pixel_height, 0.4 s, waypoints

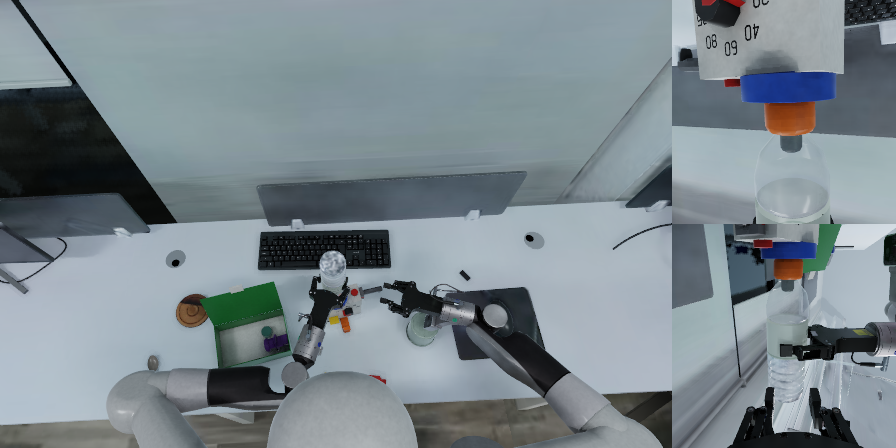R 109 985 360, -96 0 27, -27 0 -96, 33. L -30 984 400, 33 0 94, -94 -1 33, 58. Camera 1252, -2 87 50, 100 2 0

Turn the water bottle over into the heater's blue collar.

R388294267500500500501 L333282249500500500460
